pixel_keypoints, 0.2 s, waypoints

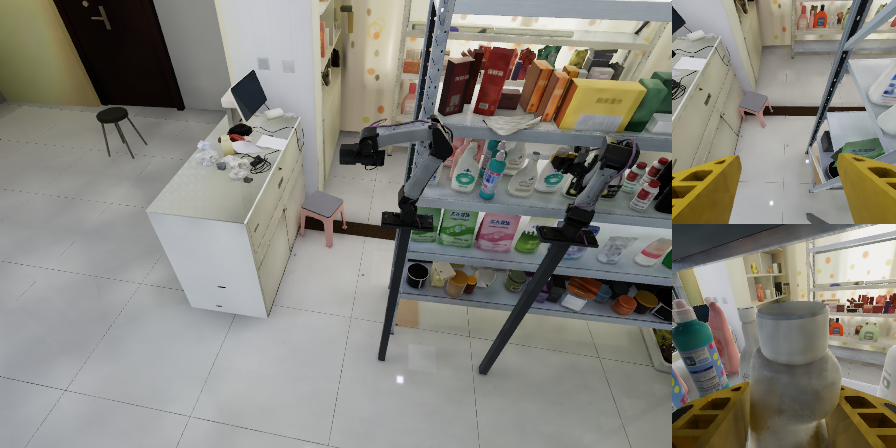R 945 -290 1542, -33 -68 65, 94 -17 29, 46. L 133 -274 1465, 12 -22 97, 99 10 -10, 69. Camera 1031, 0 -72 -69

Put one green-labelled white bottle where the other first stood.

R743423500717399501726397499 L532401500545400500521397500
